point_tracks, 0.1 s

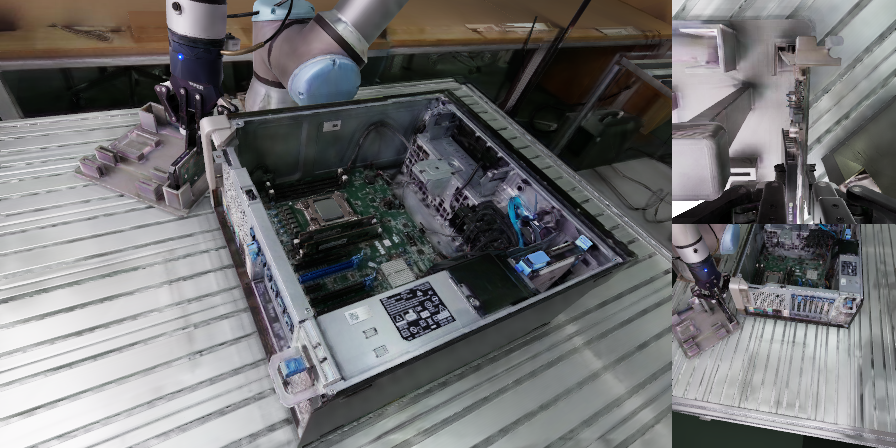R -231 -130 612, -23 78 58, 93 35 -11, 16. Camera 494, 16 -65 -74
0: (197.1, 71.2, 0.542)
1: (186.7, 141.6, 0.614)
2: (206.3, 148.8, 0.610)

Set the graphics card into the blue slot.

0: (194.2, 52.1, 0.521)
1: (188.1, 128.9, 0.592)
2: (199.3, 133.0, 0.590)
